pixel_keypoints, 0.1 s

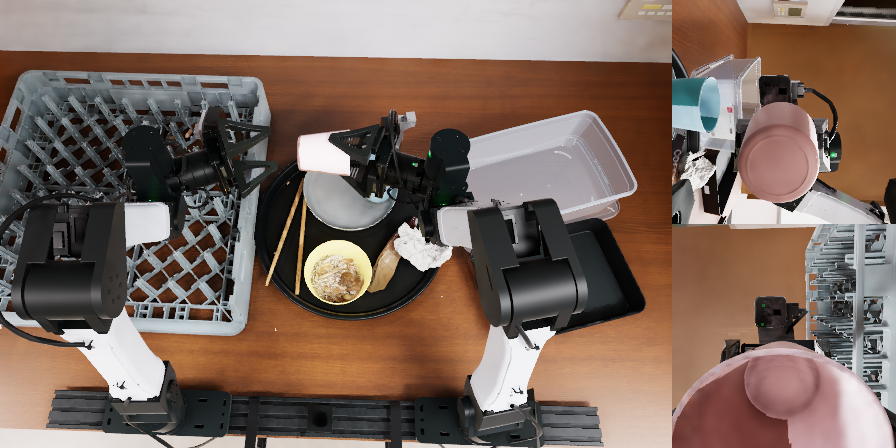R 2 -116 841, -94 -29 16, 2 44 90, 74. L -114 -120 836, 95 -29 14, -1 -45 -89, 94. Camera 912, -1 -40 -92

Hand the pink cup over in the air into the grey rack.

R573420493504366500504407488 L360416500427355498436413500
